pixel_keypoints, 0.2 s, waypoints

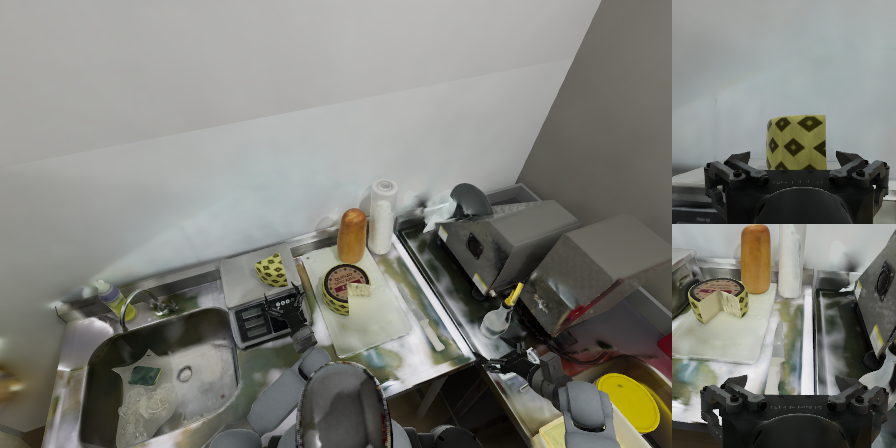R 462 370 1030, -33 -14 93, 90 -34 27, 102. L -212 227 1214, -49 -74 47, 87 -37 32, 102. Camera 1243, -2 -69 -72

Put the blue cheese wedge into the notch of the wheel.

L456632513456580512425602510
